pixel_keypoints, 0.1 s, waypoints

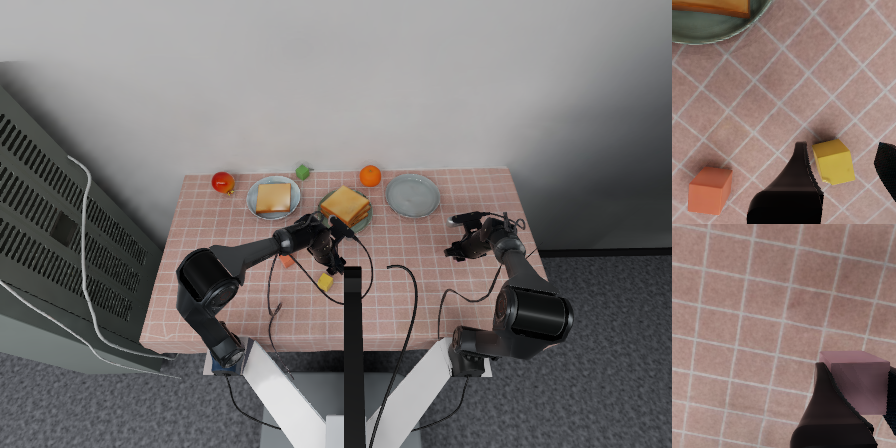R 355 84 993, -4 30 95, 97 -20 10, 31. L -16 108 985, 17 42 89, 66 62 -43, 53. Camera 976, -2 -52 -85

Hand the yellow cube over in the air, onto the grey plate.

R643528500618547500632541499 L484542491502582489479558489
